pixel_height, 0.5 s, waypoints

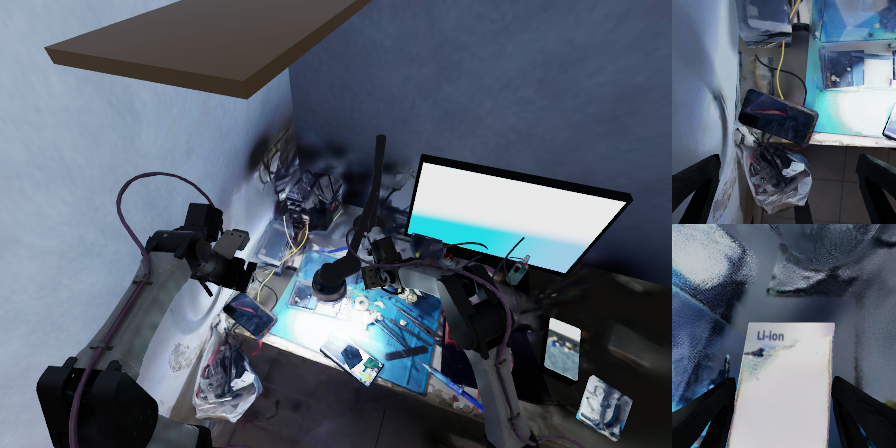R 124 863 597, -13 83 54, 98 2 21, 63. L -246 639 443, 11 91 39, 96 0 -28, 90. Camera 879, -1 72 69, 100 1 0

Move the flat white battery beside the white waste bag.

R380272077496502497480 L234276240500500500500
